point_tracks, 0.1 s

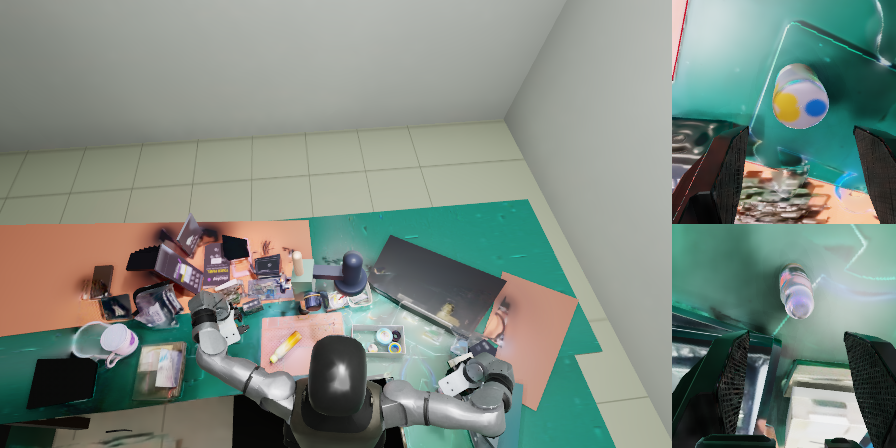R 339 463 1030, -20 60 77, -44 -76 48, 44. L -330 319 1124, -1 54 84, -89 37 -25, 52. Camera 1199, 2 -53 -85
0: (474.4, 373.2, 0.937)
1: (460.4, 395.9, 1.015)
2: (447.1, 374.1, 1.046)
10: (220.9, 312.9, 1.023)
11: (219.7, 330.8, 1.115)
12: (241.7, 320.7, 1.133)

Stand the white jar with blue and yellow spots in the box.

0: (474.4, 373.2, 0.937)
1: (460.4, 395.8, 1.015)
2: (447.2, 374.3, 1.045)
10: (221.0, 313.1, 1.026)
11: (219.5, 331.2, 1.117)
12: (241.6, 321.0, 1.136)
